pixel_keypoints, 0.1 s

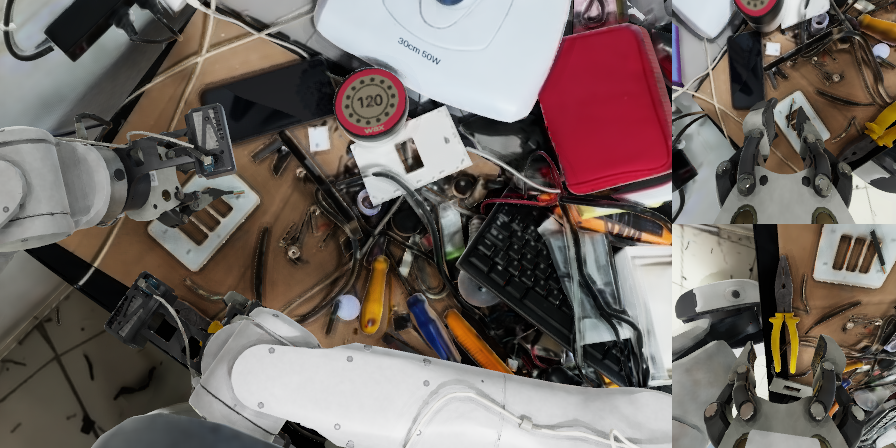R -121 128 1031, -24 0 97, 54 -83 14, 81. L -138 -50 1059, 59 -9 80, 24 97 -7, 23. Camera 1126, 0 -16 -99

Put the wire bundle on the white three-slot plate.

done
